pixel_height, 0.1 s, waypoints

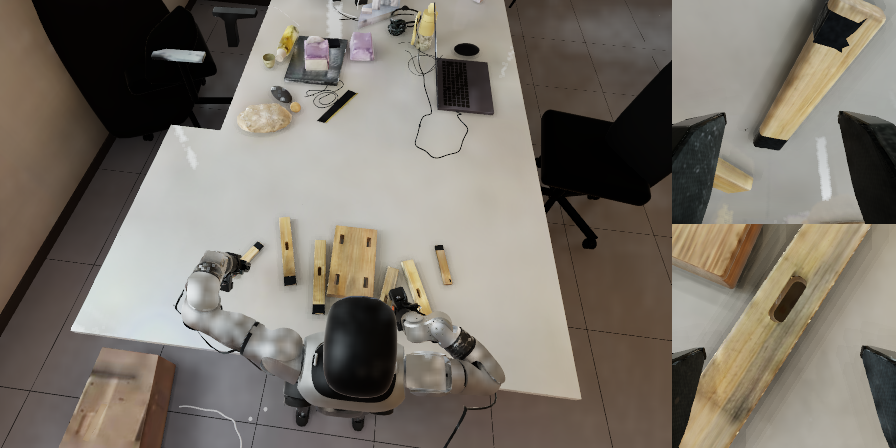R 180 998 336, -17 81 55, 96 0 29, 65. L -250 1003 460, 12 91 39, -97 1 26, 45. Camera 1057, 2 86 52, 100 -3 0

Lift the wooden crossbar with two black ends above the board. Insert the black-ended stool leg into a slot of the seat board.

R387306044498525500501 L242257044501528502499
